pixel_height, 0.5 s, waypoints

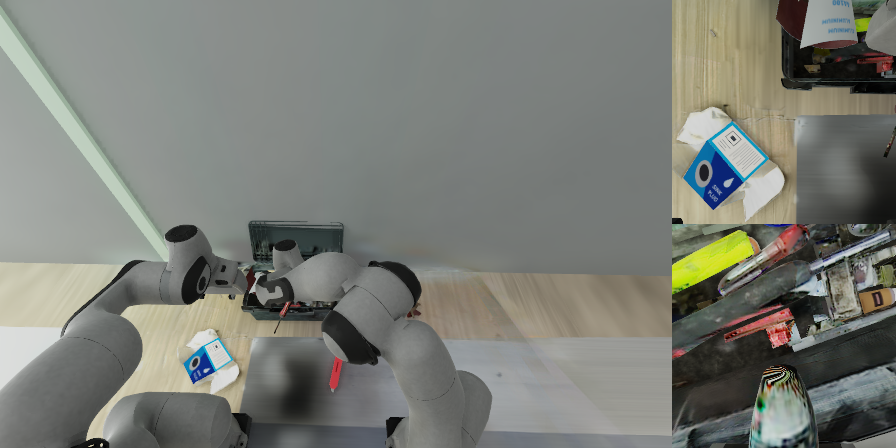R -165 1017 516, -4 99 -17, 95 -2 -31, 24. L -352 804 422, 0 100 -3, 100 0 -2, 78. Camera 1204, 0 75 66, 100 -1 0

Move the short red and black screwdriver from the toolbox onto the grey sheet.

R283324181497480502496
